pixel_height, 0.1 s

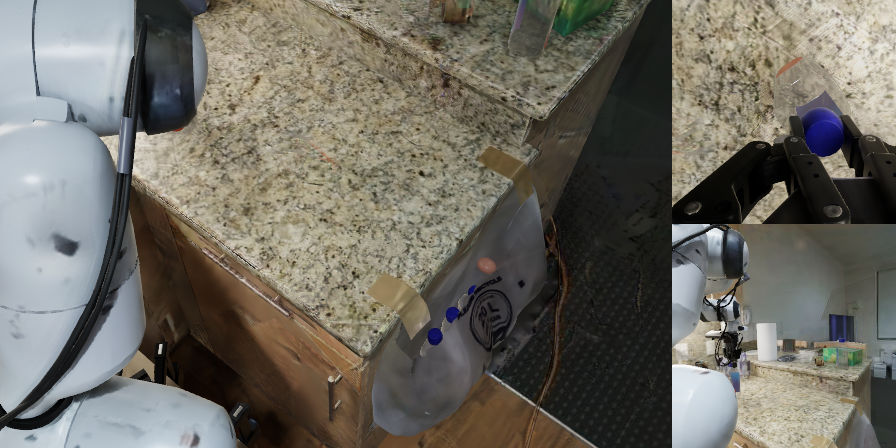R -277 692 839, 1 100 -2, -77 2 64, 31. Camera 882, 0 81 58, 100 0 0

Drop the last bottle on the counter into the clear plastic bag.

R176042221501499501469
